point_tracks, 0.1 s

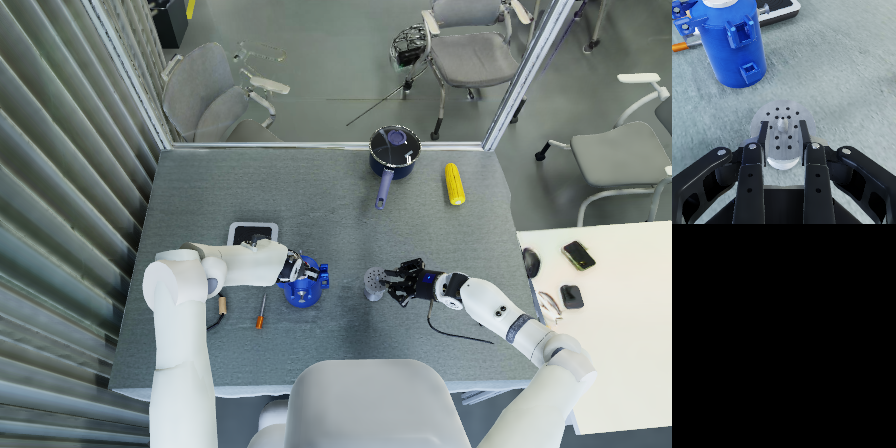R 135 144 1143, -71 -5 70, 47 -77 42, 29. L -94 112 1123, 13 11 98, -93 -34 16, 32. Camera 1211, 1 -48 -88
0: (425.3, 284.7, 1.059)
1: (382.8, 285.9, 1.133)
2: (390.6, 270.6, 1.154)
10: (288.9, 266.2, 1.005)
11: (290.8, 263.3, 1.128)
12: (309.1, 270.5, 1.119)

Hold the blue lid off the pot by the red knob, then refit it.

0: (425.4, 284.7, 1.059)
1: (382.9, 285.8, 1.133)
2: (390.6, 270.6, 1.153)
10: (285.8, 265.7, 1.007)
11: (296.3, 266.2, 1.126)
12: (302.6, 270.0, 1.122)
